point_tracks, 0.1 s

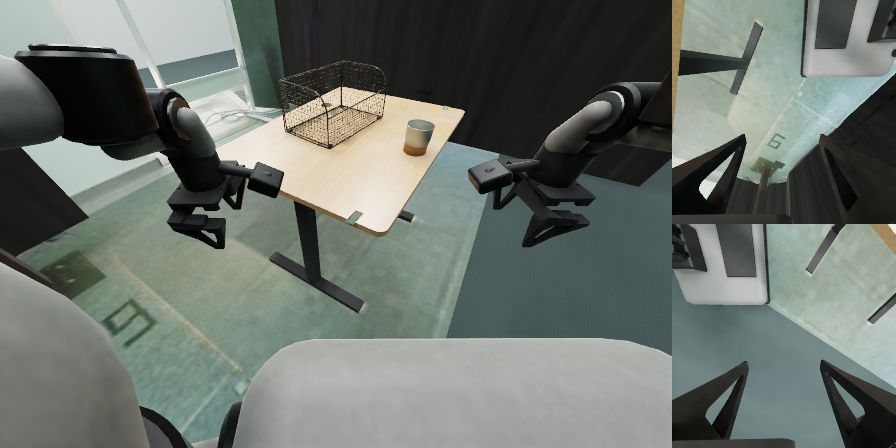R 305 -4 403, -2 72 70, -2 -70 72, 89. L -186 -2 402, 0 68 73, -1 73 -68, 89. Base. Camera 366, 0 -70 -72
0: (562.4, 157.6, 0.319)
1: (533.9, 245.9, 0.364)
2: (497.6, 201.6, 0.442)
10: (196.5, 161.2, 0.315)
11: (215.6, 248.4, 0.365)
12: (236.7, 201.5, 0.440)
base: (0.000, 0.000, 0.000)

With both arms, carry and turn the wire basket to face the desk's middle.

0: (569.7, 148.3, 0.310)
1: (539.5, 240.4, 0.354)
2: (501.2, 195.8, 0.432)
10: (192.7, 155.0, 0.306)
11: (212.5, 245.6, 0.356)
12: (234.7, 198.6, 0.431)
